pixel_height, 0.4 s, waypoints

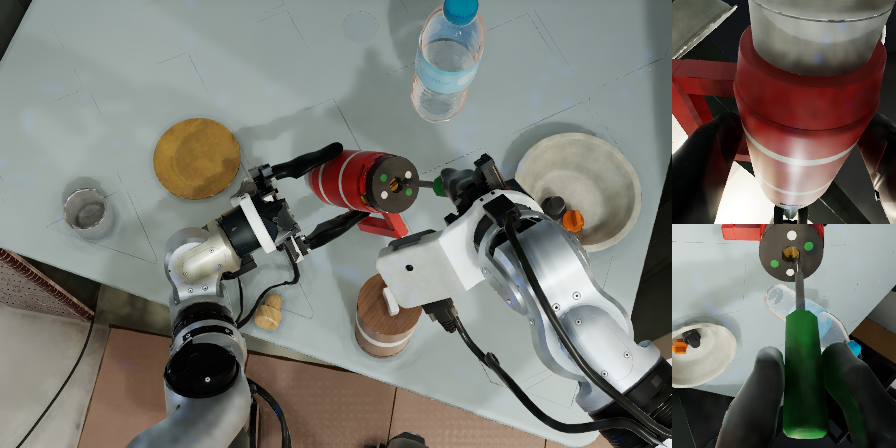R 103 672 238, -18 78 60, -48 -61 64, 18. L 9 820 301, 89 -8 46, -41 -58 70, 59. Camera 937, 0 95 30, 100 0 0

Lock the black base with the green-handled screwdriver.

R456194252499500499487 L345182116500500500487
